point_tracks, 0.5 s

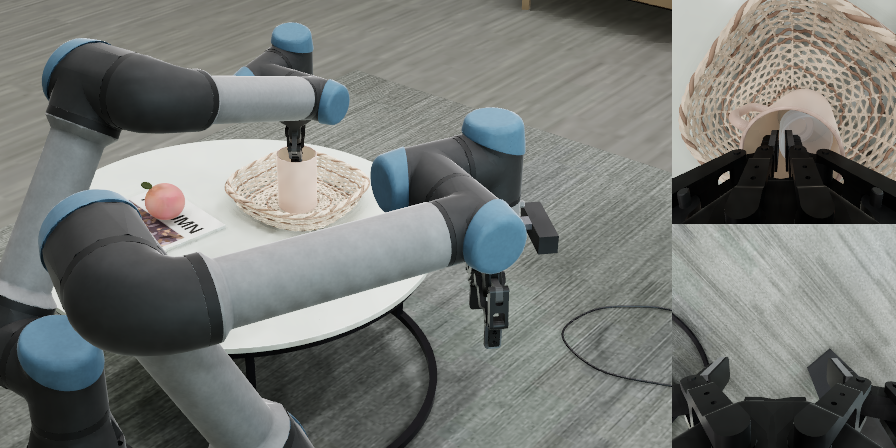R 200 133 1498, 3 87 50, 10 49 -86, 85. L -80 -132 2253, 0 74 67, -2 67 -74, 6. Camera 1120, 0 -87 -50
0: (488.5, 246.6, 1.438)
1: (476.4, 301.4, 1.543)
2: (493.4, 346.1, 1.452)
10: (294.9, 110.9, 2.172)
11: (296.3, 163.0, 2.244)
12: (296.9, 154.7, 2.263)

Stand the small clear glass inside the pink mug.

0: (488.5, 246.6, 1.438)
1: (476.3, 301.5, 1.543)
2: (493.4, 346.1, 1.452)
10: (294.4, 109.6, 2.171)
11: (295.7, 164.1, 2.237)
12: (296.6, 151.2, 2.267)
